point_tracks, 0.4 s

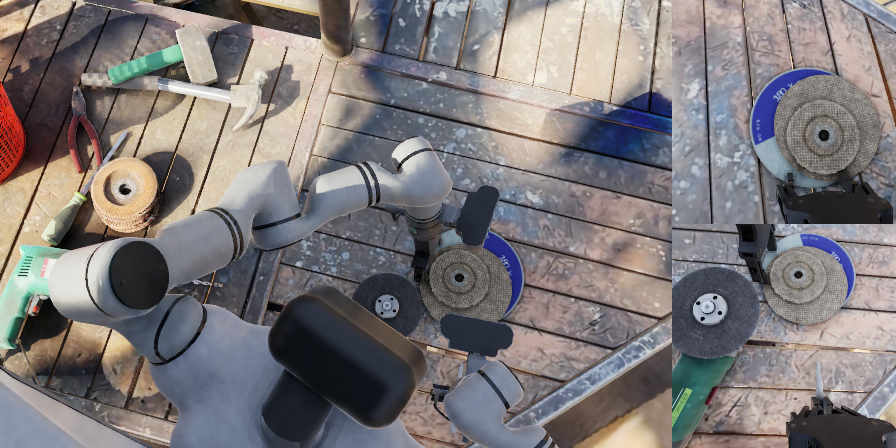R 188 270 1293, 3 22 98, 98 18 -7, 9. L 157 56 1407, 14 41 90, -37 86 -34, 64. Camera 1360, 0 -36 -93
0: (466.9, 397.1, 1.176)
1: (448.1, 396.5, 1.294)
2: (466.8, 400.1, 1.292)
10: (425.8, 228.2, 1.299)
11: (420.6, 279.3, 1.393)
12: (437.4, 235.4, 1.421)

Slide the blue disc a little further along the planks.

0: (466.9, 397.3, 1.176)
1: (451.0, 397.1, 1.294)
2: (463.8, 399.6, 1.293)
10: (423.4, 220.0, 1.284)
11: (427.4, 252.3, 1.391)
12: (428.6, 241.1, 1.398)
